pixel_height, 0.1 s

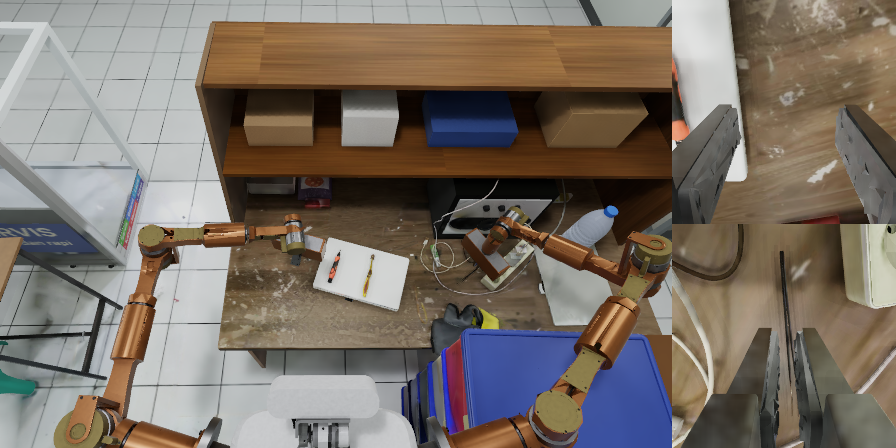R 504 1258 539, 12 99 8, 52 1 -85, 4. L -87 1189 538, 3 100 9, -96 0 28, 34. Camera 1338, 2 88 48, 100 -2 0

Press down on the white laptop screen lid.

R476267068500498500515 L302257146499500500499
